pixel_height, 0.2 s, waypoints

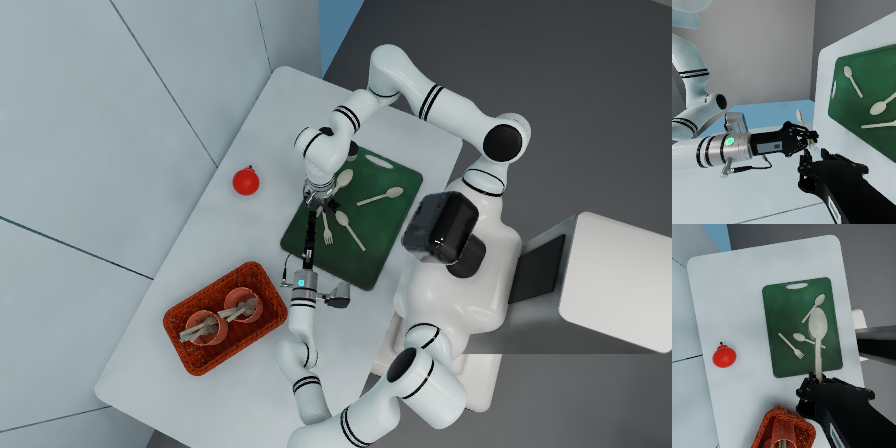R -33 1050 357, -1 100 0, 82 1 -57, 9. L -60 1038 321, 7 12 99, -7 99 -11, 28. Camera 1312, 0 96 29, 100 0 0

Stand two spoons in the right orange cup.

R323207262500500500491 L315216275500500500501
